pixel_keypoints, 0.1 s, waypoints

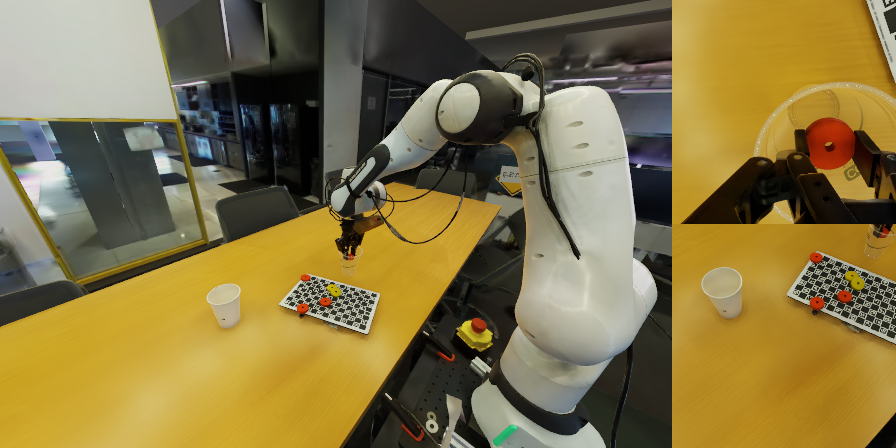R 54 124 924, -2 91 41, -74 27 -62, 37. Camera 591, 3 -90 -43

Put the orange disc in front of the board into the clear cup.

R516507497515546487512548512
